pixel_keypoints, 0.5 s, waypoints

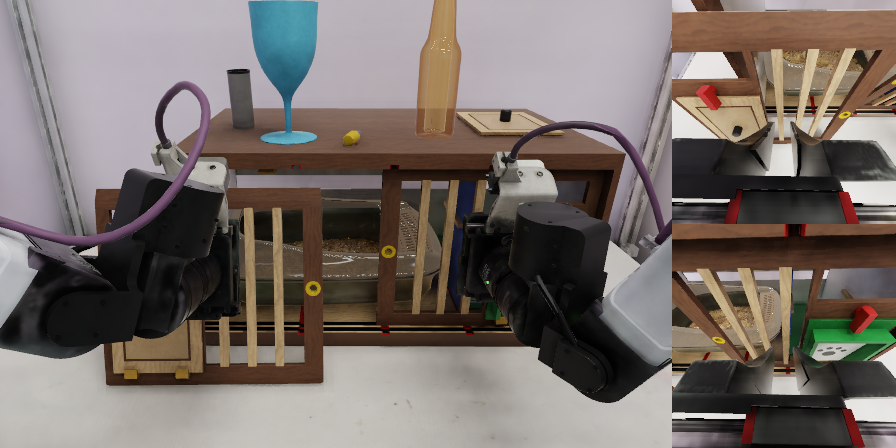R 183 42 594, -1 -39 92, 100 -1 0, 28. L -141 72 540, 0 -11 99, 100 0 0, 27. Camera 425, 0 -92 -40

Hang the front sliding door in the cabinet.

R705662401645580426681579425 L348639500403591500360590500
